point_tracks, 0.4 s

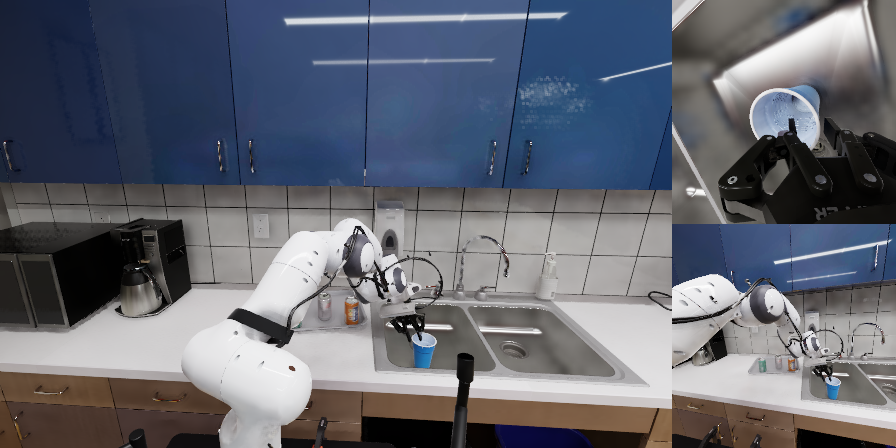R 302 438 1199, 36 93 10, -84 27 46, 39. Camera 736, 0 -96 -27
0: (404.3, 309.8, 1.187)
1: (422.2, 337.2, 1.186)
2: (407.5, 338.8, 1.213)

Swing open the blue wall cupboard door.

0: (398.6, 297.1, 1.178)
1: (417.3, 324.6, 1.175)
2: (401.0, 326.6, 1.205)
